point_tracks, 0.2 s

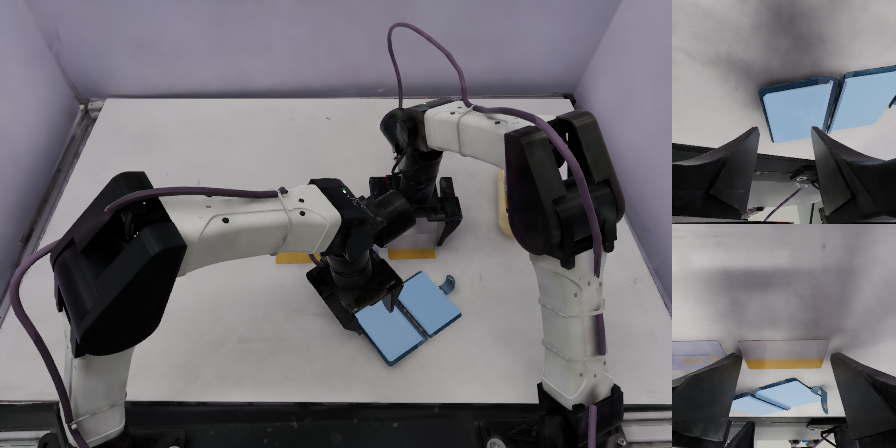R 138 25 840, 1 59 81, 100 -3 1, 91. L 54 141 719, 12 53 84, 82 -54 22, 56. Camera 705, 0 -59 -80
0: (421.0, 195.8, 0.742)
1: (381.1, 238.5, 0.839)
2: (441.9, 236.7, 0.840)
10: (365.3, 282.0, 0.618)
11: (390.0, 300.4, 0.727)
12: (351.0, 328.6, 0.711)

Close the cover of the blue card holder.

0: (424.1, 181.4, 0.715)
1: (383.0, 227.9, 0.811)
2: (446.3, 226.0, 0.811)
10: (365.2, 281.9, 0.618)
11: (390.1, 300.4, 0.727)
12: (350.9, 328.6, 0.711)
